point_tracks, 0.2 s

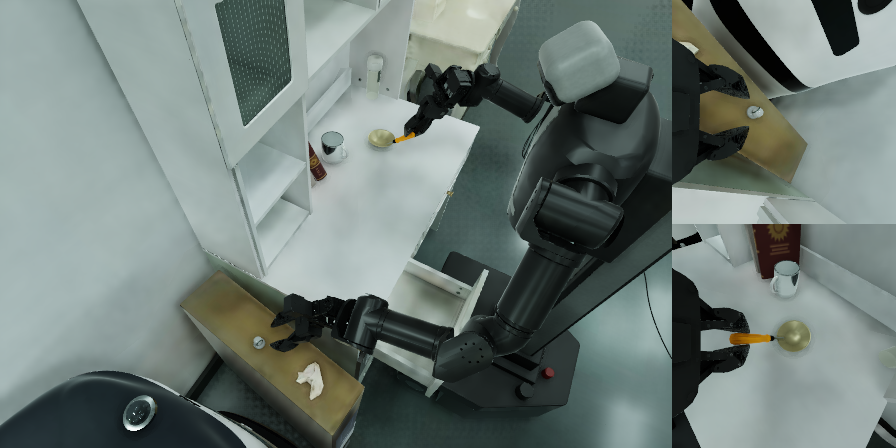R 261 -317 1444, -45 50 74, 86 1 52, 20. L -179 316 1154, -77 39 51, -4 -82 57, 49. Camera 1118, 0 -57 -82
0: (430.4, 111.1, 1.355)
1: (404.9, 134.0, 1.433)
2: (413.5, 135.5, 1.454)
10: (303.9, 324.2, 1.093)
11: (273.7, 323.5, 1.173)
12: (272.5, 347.3, 1.134)

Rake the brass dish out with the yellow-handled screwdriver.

0: (437.0, 117.6, 1.337)
1: (414.0, 142.4, 1.419)
2: (418.2, 142.6, 1.430)
10: (303.9, 324.3, 1.093)
11: (273.6, 323.5, 1.173)
12: (272.5, 347.6, 1.134)
